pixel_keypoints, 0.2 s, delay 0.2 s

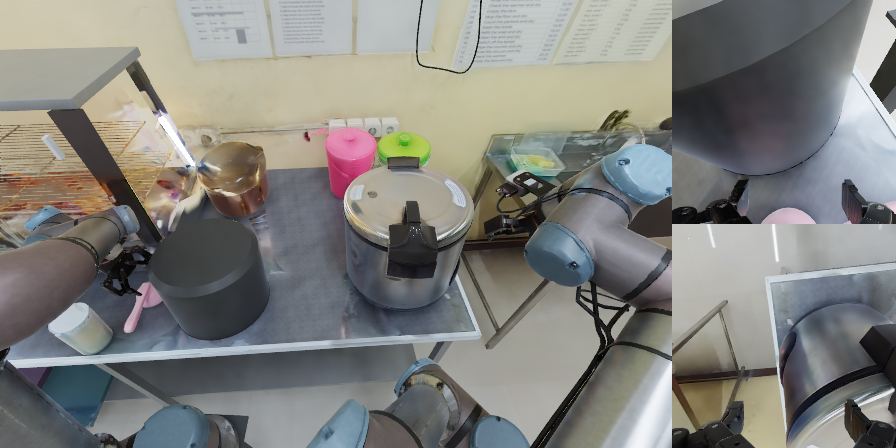R 384 25 660, 3 28 96, -100 -3 3, 87. L -581 182 923, 49 64 59, -25 76 -61, 80. Camera 916, 0 -69 -72

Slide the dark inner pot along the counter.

L276548506310595496322561504
